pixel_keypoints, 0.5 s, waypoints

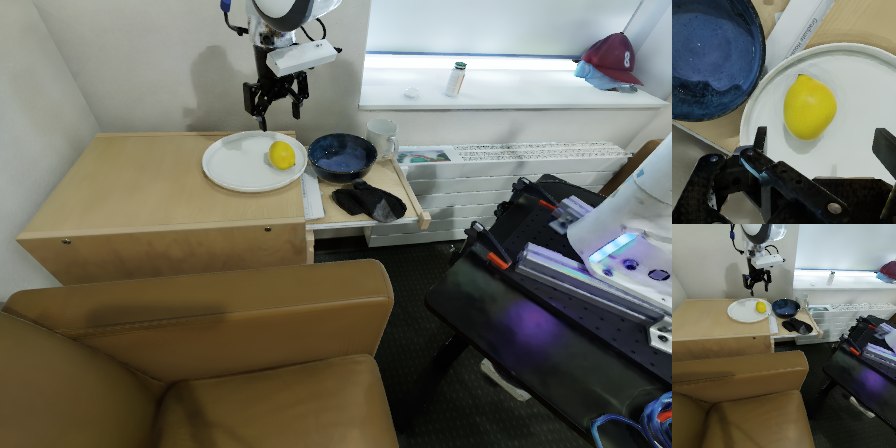R -128 -230 687, -4 69 72, -75 46 -48, 83. Camera 509, 6 -68 -73

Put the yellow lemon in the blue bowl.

R442330602463387590427410591
